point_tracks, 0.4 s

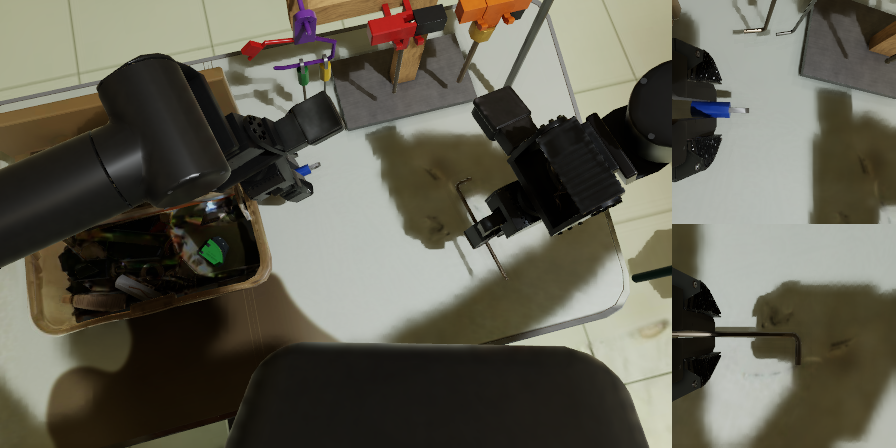R 216 13 731, -9 28 96, 90 -39 20, 5. L -60 -78 777, 27 -1 96, 43 90 -11, 15. Camera 780, 0 -23 -97
0: (522.3, 207.6, 0.617)
1: (478.4, 236.8, 0.729)
2: (493.2, 229.9, 0.734)
10: (265.5, 165.0, 0.661)
11: (301.9, 183.0, 0.775)
12: (292.3, 162.9, 0.779)

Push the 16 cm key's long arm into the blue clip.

0: (523.1, 186.5, 0.604)
1: (477.1, 220.0, 0.715)
2: (488.5, 214.2, 0.720)
10: (267.6, 168.1, 0.648)
11: (303.5, 179.4, 0.762)
12: (298.7, 167.2, 0.764)
